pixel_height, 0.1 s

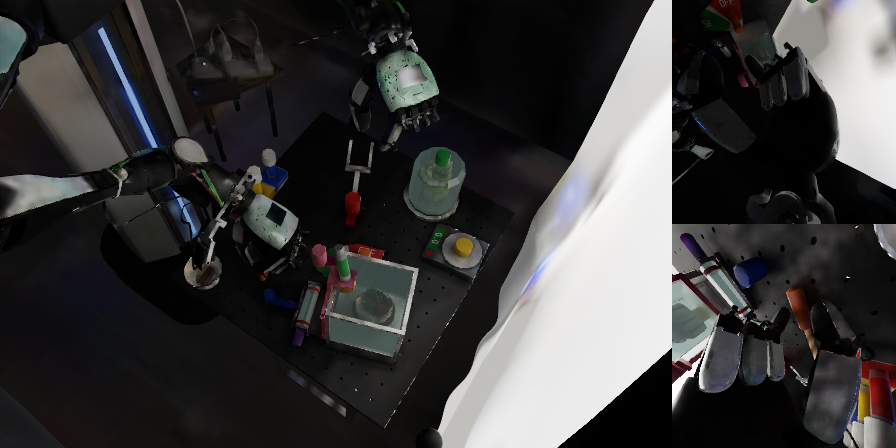R -128 883 423, 7 98 17, -93 1 36, 30, tips 41 102 68, 45 45 74, 24 75 5, 38 75 -8, 53 71 -22. L 66 726 591, -52 77 -37, 58 0 -81, 35, tips 21 -104 76, 22 -42 77, 16 -73 12, 32 -74 0, 49 -73 -10. Camera 902, 0 87 50, 100 0 0

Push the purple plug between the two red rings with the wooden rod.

R266265011500500500502i500501500 L375135176500500500506t500501500i500500500
